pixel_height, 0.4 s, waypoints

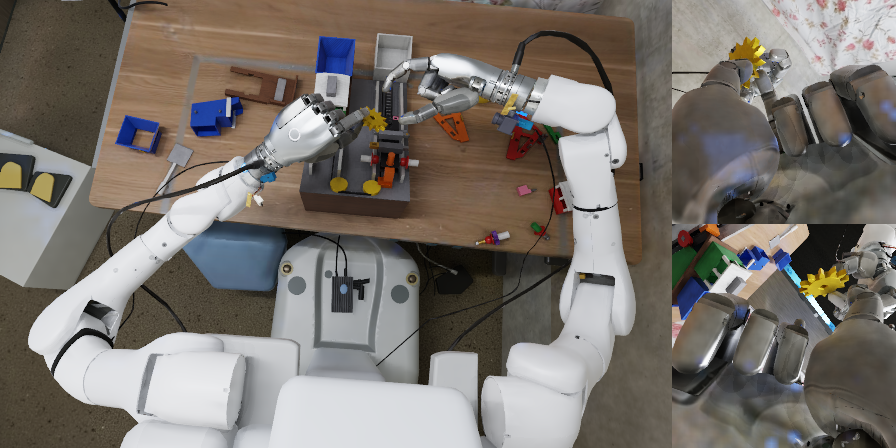R 107 649 338, -78 48 -40, 35 -18 -92, 56, tips -68 -128 238, -65 -197 239, -29 -143 139, -8 -144 134, 11 -149 126. L 48 662 319, 67 45 59, 26 -89 38, 4, tips -58 159 216, -58 173 218, -33 153 124, -12 156 120, 8 161 112. Camera 1037, 0 98 20, 100 0 0

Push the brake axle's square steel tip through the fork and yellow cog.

R428136325490506489503t500499500i500500500 L363119373500500500496t500500500i500500500r500500500
